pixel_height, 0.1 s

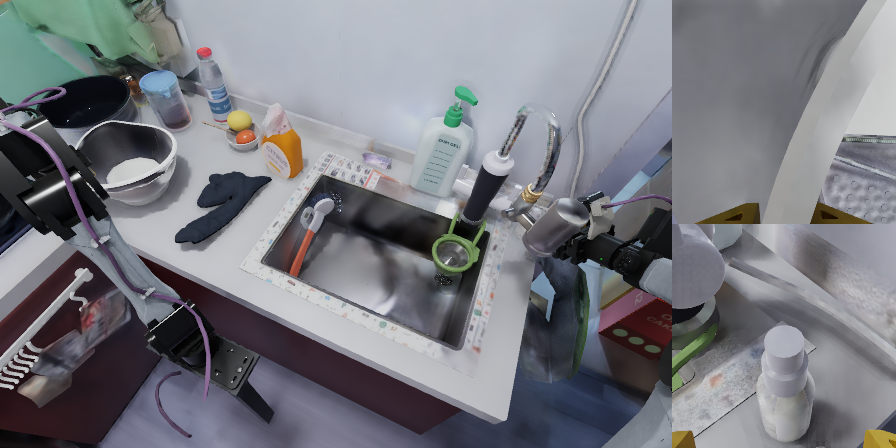R 464 624 442, -38 44 81, 91 1 42, 52. L -591 618 574, -15 90 42, 71 -20 68, 12. Camera 717, 0 81 59, 100 0 0

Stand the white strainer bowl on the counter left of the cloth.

R554229088499499501499 L083182092497501500488
